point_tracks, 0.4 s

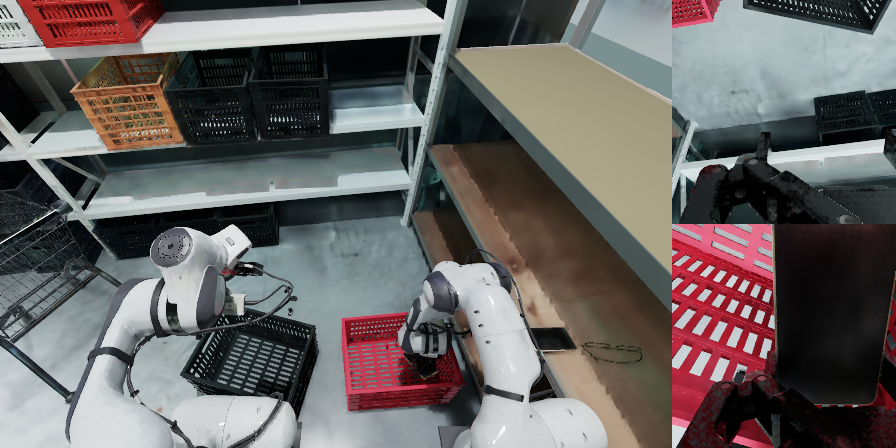R 376 610 1312, 6 89 45, 89 -25 39, 76. L -257 128 838, 2 27 96, -100 -3 3, 87. Camera 1607, -1 -68 -73
0: (428.1, 349.6, 1.259)
1: (417.0, 375.1, 1.294)
2: (434.8, 365.2, 1.331)
10: (223.2, 265.9, 0.723)
11: (219.9, 271.5, 0.840)
12: (259.6, 272.8, 0.837)

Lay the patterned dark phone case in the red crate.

0: (423.7, 356.2, 1.305)
1: (415.0, 379.6, 1.344)
2: (428.3, 372.5, 1.372)
10: (223.2, 265.9, 0.723)
11: (219.7, 271.5, 0.840)
12: (259.7, 272.8, 0.837)
